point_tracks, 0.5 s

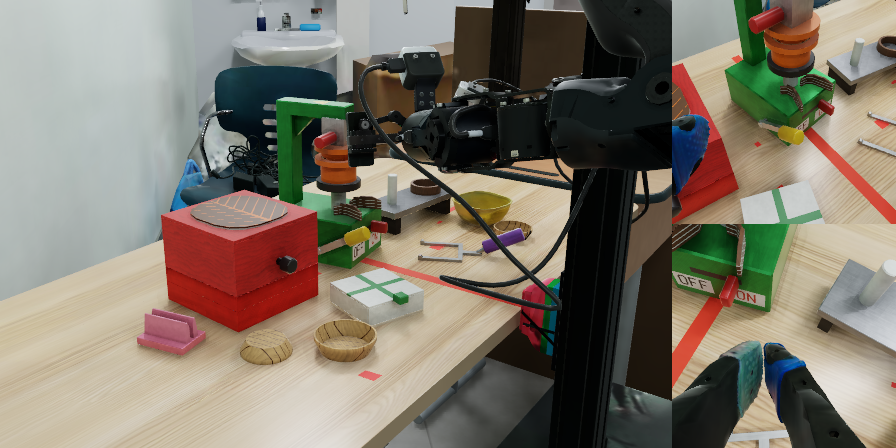R 166 -88 1188, -80 44 40, 23 -41 89, 0. L 72 -108 949, -28 -10 95, 96 -9 27, 95. Camera 470, -1 -94 -34
0: (511.9, 129.6, 1.139)
1: (442.0, 169.4, 1.179)
2: (443.4, 165.0, 1.196)
10: (432.8, 136.6, 0.835)
11: (436.3, 134.6, 0.965)
12: (350.0, 139.9, 0.934)

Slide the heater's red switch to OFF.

0: (477.1, 161.9, 1.142)
1: (413.6, 203.3, 1.195)
2: (417.5, 199.4, 1.212)
